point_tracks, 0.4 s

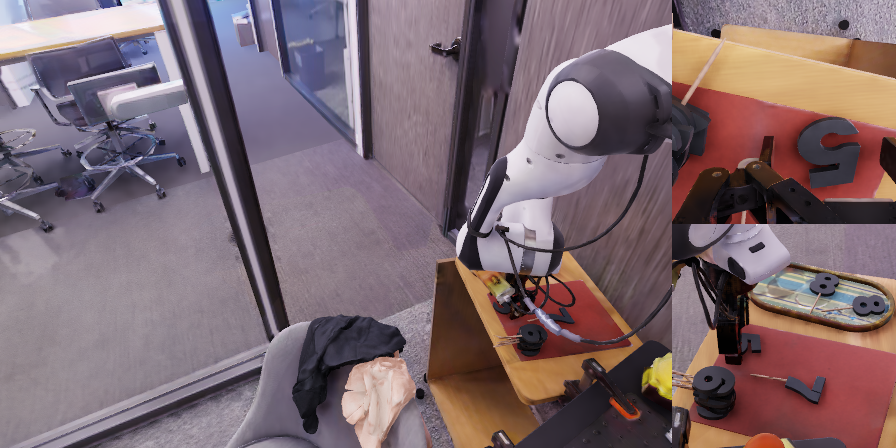R 414 201 993, 10 77 63, -30 -58 75, 79. Camera 839, -10 -76 -64
0: (512.0, 271.7, 0.917)
1: (516.1, 320.4, 0.956)
2: (491.5, 291.1, 1.030)

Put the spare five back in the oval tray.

0: (512.6, 271.5, 0.915)
1: (510.8, 313.4, 0.970)
2: (497.0, 297.1, 1.012)
